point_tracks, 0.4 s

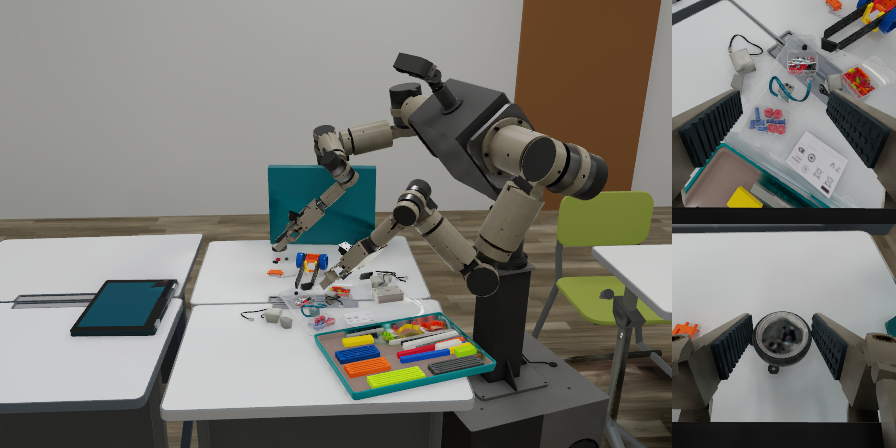R -182 64 2102, -73 66 20, -6 -34 94, 49. L -8 144 1670, -53 53 66, 64 -27 72, 67. Camera 833, 0 -94 -34
0: (305.8, 219.1, 2.078)
1: (278.6, 248.1, 2.070)
2: (279.1, 240.0, 2.134)
10: (358.8, 257.0, 1.590)
11: (343.6, 275.2, 1.701)
12: (321.6, 286.5, 1.638)

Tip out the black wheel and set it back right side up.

0: (309.9, 221.3, 2.090)
1: (280.9, 247.2, 2.094)
2: (283.5, 240.4, 2.150)
10: (358.7, 256.8, 1.591)
11: (343.5, 275.1, 1.701)
12: (321.6, 286.3, 1.639)
